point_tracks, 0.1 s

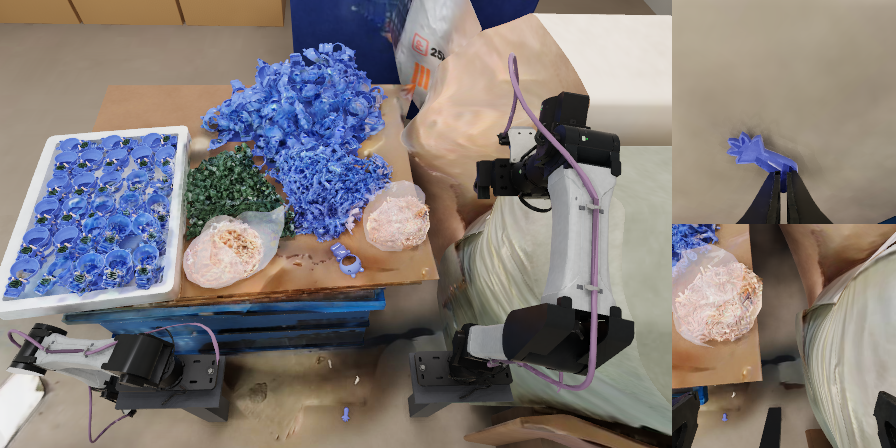R 321 -72 747, -2 9 100, 100 1 2, 90. L -548 520 1212, 11 45 89, -65 -64 40, 3. Camera 1335, 3 -55 -83
0: (535.1, 172.8, 0.628)
1: (473.7, 186.6, 0.746)
2: (529.7, 187.0, 0.749)
10: (140.3, 386.6, 1.105)
11: (159.9, 386.5, 1.217)
12: (163.3, 392.5, 1.207)

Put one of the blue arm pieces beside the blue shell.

0: (535.1, 172.8, 0.628)
1: (473.7, 186.5, 0.746)
2: (529.7, 187.0, 0.749)
10: (139.3, 386.6, 1.103)
11: (159.2, 386.9, 1.213)
12: (162.2, 392.1, 1.205)
